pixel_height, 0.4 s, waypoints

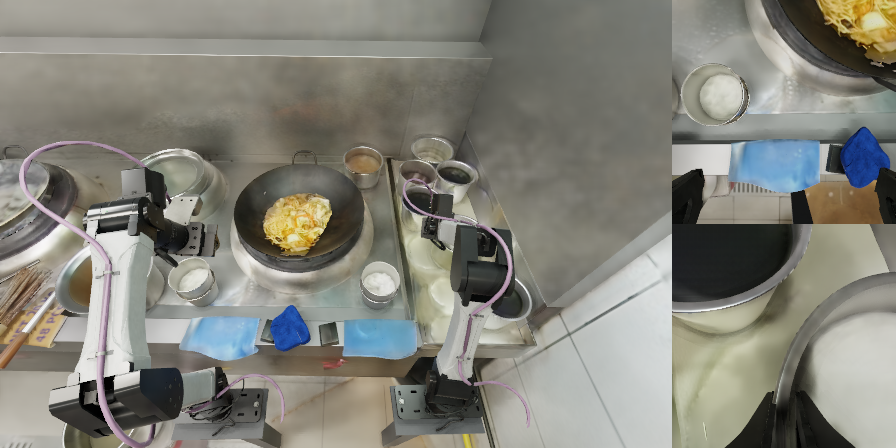R 350 790 638, 30 74 60, 95 -17 -26, 9. L -316 551 398, 1 89 46, 100 -1 -1, 90. Camera 917, 0 77 64, 100 -1 0

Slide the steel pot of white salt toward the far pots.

R422230126500491508491 L195244366
